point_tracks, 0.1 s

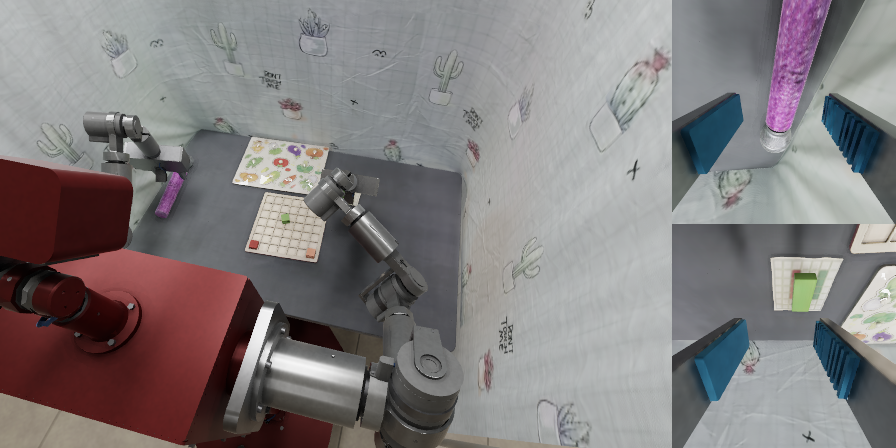R 54 -115 986, 14 -8 99, -97 -19 12, 49. L -513 -155 1045, -18 22 96, -98 -5 -17, 60. Camera 910, 0 -50 -86
0: (350.6, 183.0, 0.867)
1: (365.9, 186.9, 0.982)
2: (343.0, 182.8, 0.990)
10: (158.8, 158.6, 0.929)
11: (157.5, 173.3, 1.038)
12: (185.0, 175.2, 1.052)

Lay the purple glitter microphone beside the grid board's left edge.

0: (350.6, 182.9, 0.867)
1: (365.9, 186.8, 0.982)
2: (343.0, 182.7, 0.990)
10: (159.2, 159.1, 0.931)
11: (158.2, 172.6, 1.040)
12: (185.0, 175.5, 1.053)
